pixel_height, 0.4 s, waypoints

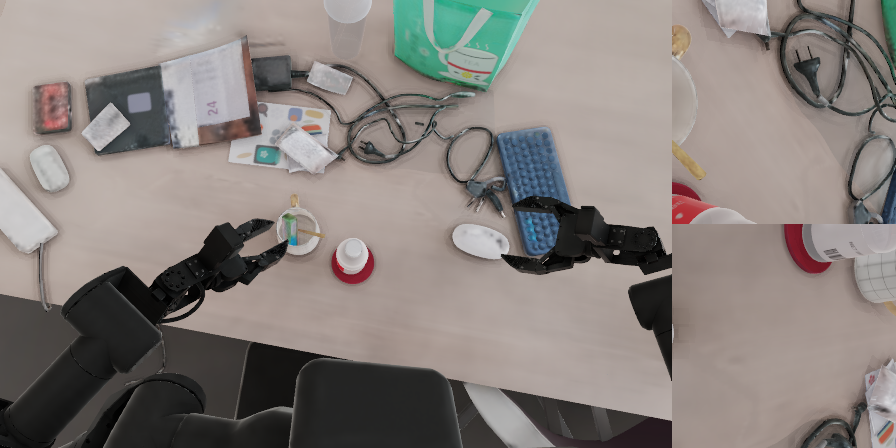R 328 1039 209, -76 61 22, 28 0 96, 96. L -110 990 185, 60 63 48, 62 1 -78, 40. Camera 1155, 0 98 21, 100 0 0

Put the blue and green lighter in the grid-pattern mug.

R505229115 L265242178499499501499
